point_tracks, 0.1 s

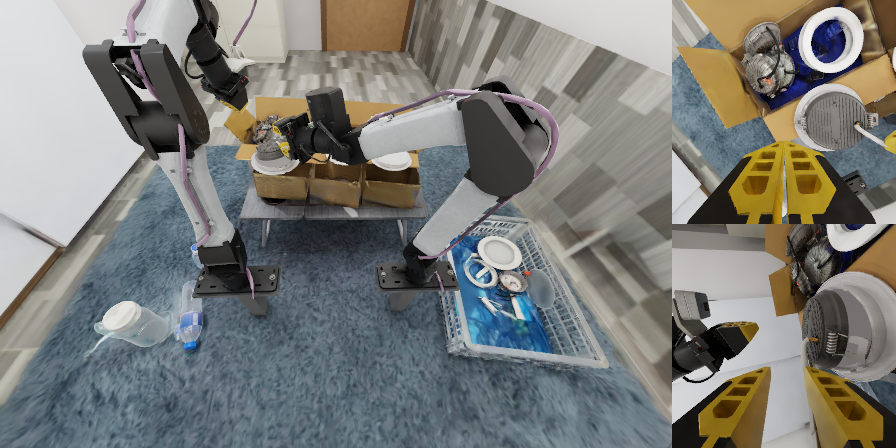R -144 -224 583, -80 -25 55, 21 73 65, 33. L -260 -312 608, 11 36 92, 87 41 -27, 0. Camera 799, 2 -61 -79
0: (315.0, 140.0, 0.517)
1: (276.7, 127.4, 0.566)
2: (284.2, 147.5, 0.600)
10: (212.3, 63.2, 0.497)
11: (242.6, 109.7, 0.606)
12: (237.0, 107.7, 0.611)

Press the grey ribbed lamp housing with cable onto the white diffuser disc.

0: (322.9, 144.1, 0.500)
1: (280.3, 126.3, 0.544)
2: (294.9, 160.9, 0.600)
